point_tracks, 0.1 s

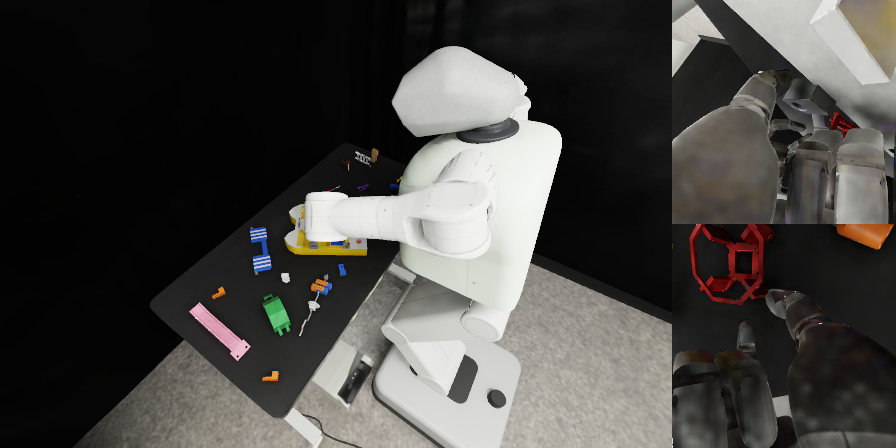R 275 -83 1285, -67 27 70, 36 -71 61, 24, tips -44 -80 196, -43 -112 197, -24 -79 96, -4 -83 91, 16 -88 80. L 138 4 1199, 50 60 63, 4 -74 67, 32, tips -45 74 198, -44 114 197, -25 76 100, -5 79 94, 14 83 85. Camera 935, 0 -67 -74
0: (425.2, 195.1, 1.201)
1: (399.4, 207.9, 1.272)
2: (401.7, 201.1, 1.298)
3: (-0.044, -0.080, 0.196)
4: (-0.043, -0.112, 0.197)
5: (-0.024, -0.079, 0.096)
6: (-0.004, -0.083, 0.091)
7: (0.016, -0.088, 0.080)
10: (357.0, 205.9, 1.124)
11: (370.5, 220.2, 1.217)
12: (371.0, 230.0, 1.182)
13: (-0.045, 0.074, 0.198)
14: (-0.044, 0.114, 0.197)
15: (-0.025, 0.076, 0.100)
16: (-0.005, 0.079, 0.094)
17: (0.014, 0.083, 0.085)

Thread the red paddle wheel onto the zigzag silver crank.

0: (425.7, 195.5, 1.200)
1: (400.0, 208.3, 1.271)
2: (402.3, 201.7, 1.297)
3: (-0.044, -0.079, 0.196)
10: (356.9, 205.9, 1.124)
11: (370.5, 220.0, 1.218)
12: (370.9, 230.2, 1.181)
13: (-0.045, 0.074, 0.197)
14: (-0.044, 0.113, 0.197)
